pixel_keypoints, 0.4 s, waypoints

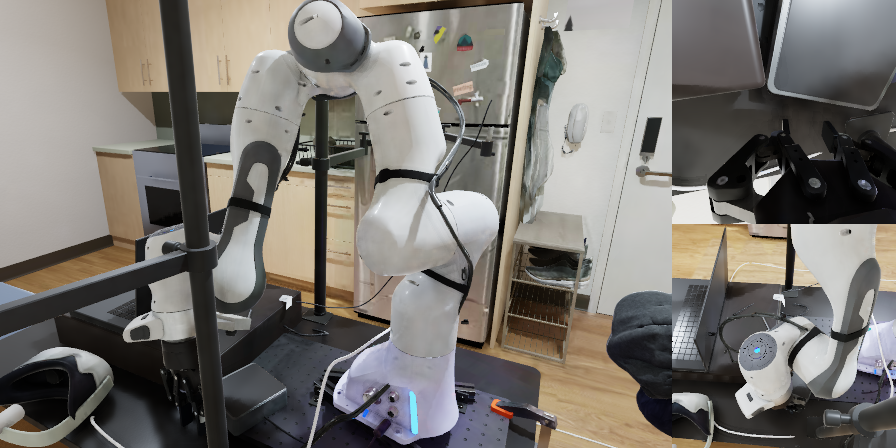R -246 348 737, 7 99 14, 80 3 -60, 44. Camera 574, 0 -95 -30

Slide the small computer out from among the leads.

R365704488358790489379809494
